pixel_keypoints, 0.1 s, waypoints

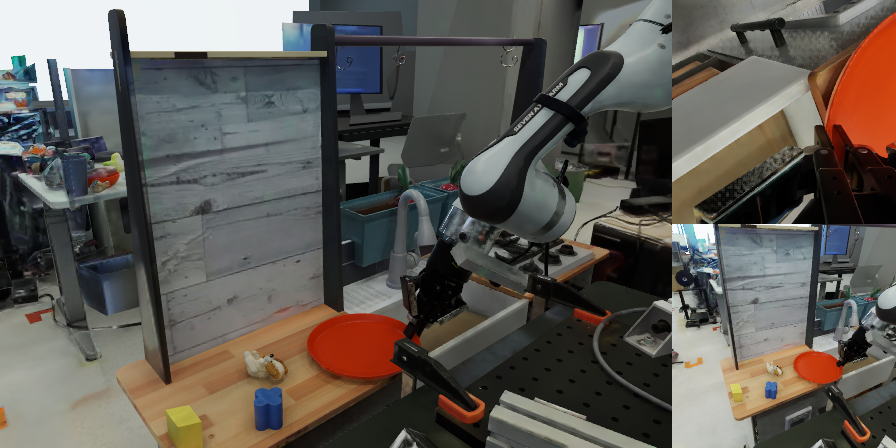R 131 182 812, -45 88 15, -85 -36 -39, 9. Camera 454, 0 -95 -32

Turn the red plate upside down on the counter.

R605514463580612477570609479
